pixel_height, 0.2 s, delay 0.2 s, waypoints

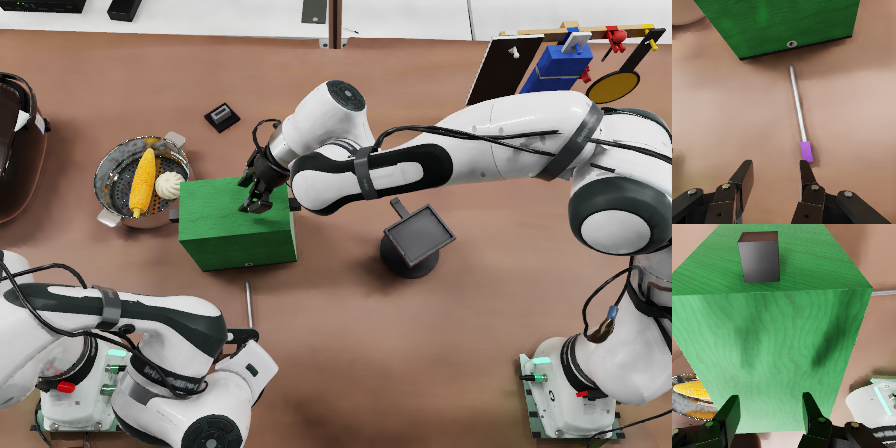R -187 868 463, -57 82 -7, 11 0 -99, 56. L -194 927 146, -15 89 43, 99 16 1, 42. Camera 1105, 1 91 42, 100 -1 0

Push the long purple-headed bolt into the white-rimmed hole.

R245197237500500499499 L246366101506493491501
